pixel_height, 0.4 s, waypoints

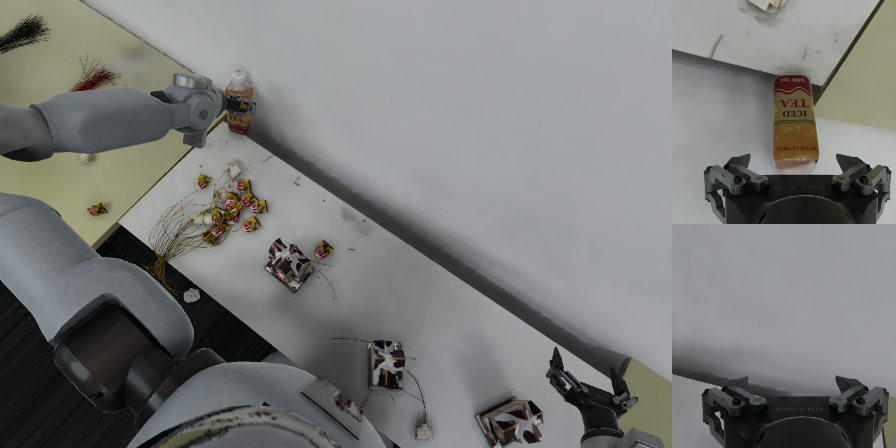R 470 829 53, 29 58 76, 94 0 -35, 102. L -256 867 679, 8 76 65, -96 -12 26, 101. Camera 1001, 0 93 36, 100 0 0

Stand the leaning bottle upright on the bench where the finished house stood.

L239098099500499499501
